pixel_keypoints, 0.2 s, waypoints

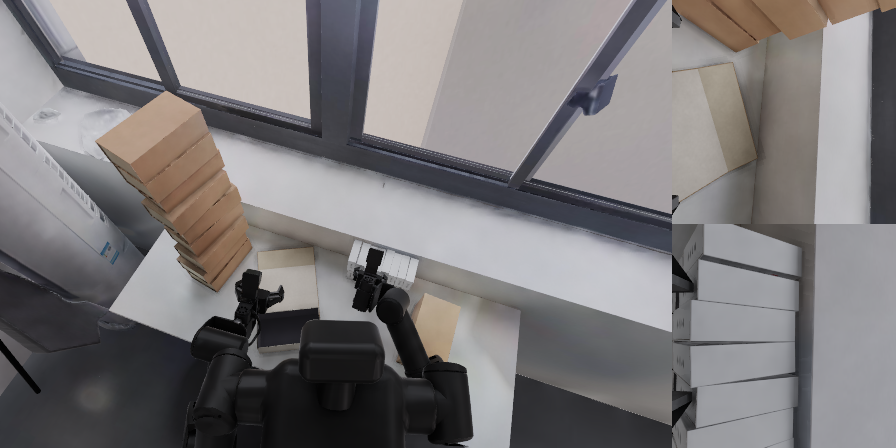R 122 174 1292, 18 -15 97, 95 27 -13, 72. L -227 185 1174, 11 -39 91, 98 19 -4, 107. Camera 1325, 3 -52 -85

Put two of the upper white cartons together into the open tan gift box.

R531590500526571498543578501
